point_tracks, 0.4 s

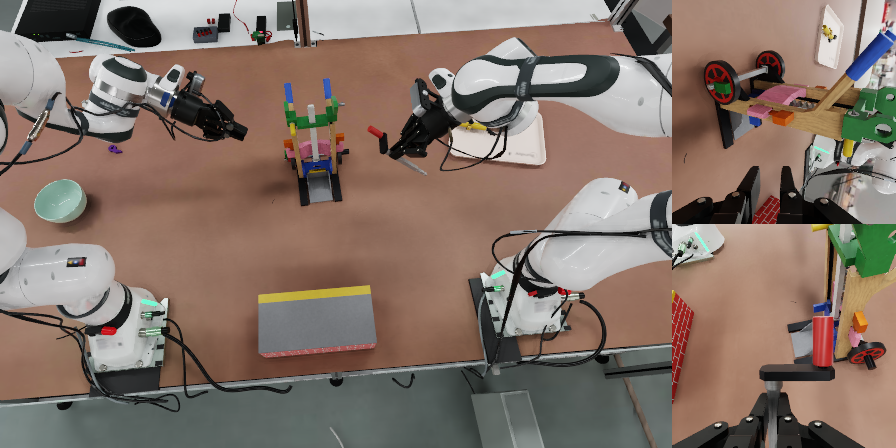R 148 -178 965, -62 43 66, 0 -84 54, 11. L -253 -242 1029, 87 35 35, 48 -42 -77, 21. Camera 1050, -1 -42 -91
0: (433.1, 123.8, 0.885)
1: (396.0, 157.3, 0.956)
2: (394.9, 147.9, 0.973)
10: (195.9, 112.8, 0.986)
11: (243.2, 128.3, 1.013)
12: (238.7, 137.6, 1.044)

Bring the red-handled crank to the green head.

0: (398.4, 131.3, 0.869)
1: (362.3, 167.1, 0.928)
2: (359.4, 160.6, 0.937)
10: (201.9, 110.4, 0.930)
11: (253.4, 127.0, 0.957)
12: (240.4, 145.6, 1.003)
